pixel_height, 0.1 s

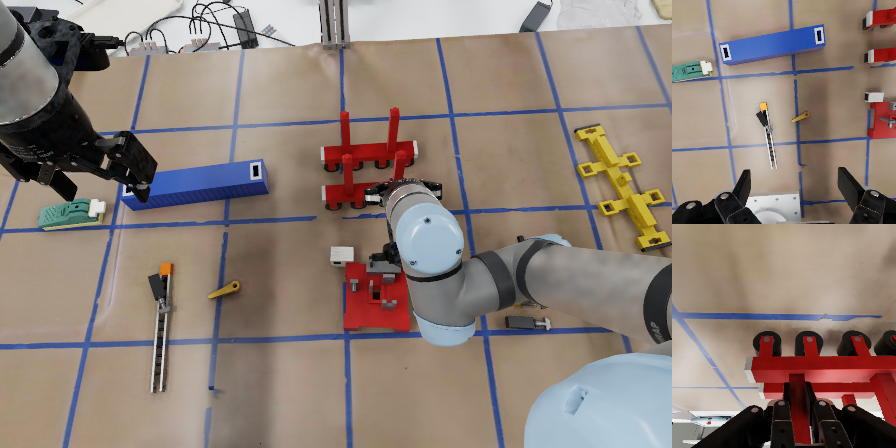R 74 708 397, -3 74 67, -100 0 -5, 17. L -298 445 245, -3 100 -7, 100 2 -4, 87. Camera 797, -5 91 41, 100 6 0

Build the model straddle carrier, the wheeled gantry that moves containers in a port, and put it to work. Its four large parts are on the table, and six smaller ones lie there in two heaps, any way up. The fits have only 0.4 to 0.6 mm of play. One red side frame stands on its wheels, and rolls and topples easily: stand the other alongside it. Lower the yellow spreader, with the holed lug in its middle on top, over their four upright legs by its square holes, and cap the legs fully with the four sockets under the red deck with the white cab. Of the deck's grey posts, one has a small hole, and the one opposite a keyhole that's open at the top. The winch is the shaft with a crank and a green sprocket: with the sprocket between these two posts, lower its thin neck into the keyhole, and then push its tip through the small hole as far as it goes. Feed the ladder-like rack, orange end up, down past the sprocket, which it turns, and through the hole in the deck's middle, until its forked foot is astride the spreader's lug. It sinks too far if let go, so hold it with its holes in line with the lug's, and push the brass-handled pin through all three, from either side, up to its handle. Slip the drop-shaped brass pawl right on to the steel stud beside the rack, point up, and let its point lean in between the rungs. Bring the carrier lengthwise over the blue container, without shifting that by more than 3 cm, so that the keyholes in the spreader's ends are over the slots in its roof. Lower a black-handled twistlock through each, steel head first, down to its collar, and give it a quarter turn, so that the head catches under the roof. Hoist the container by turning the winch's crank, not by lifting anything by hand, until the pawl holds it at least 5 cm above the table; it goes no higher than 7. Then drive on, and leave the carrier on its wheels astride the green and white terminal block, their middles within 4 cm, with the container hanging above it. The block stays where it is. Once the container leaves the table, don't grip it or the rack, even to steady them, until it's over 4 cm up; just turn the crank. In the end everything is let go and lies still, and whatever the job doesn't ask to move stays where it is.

R397187079500500500483
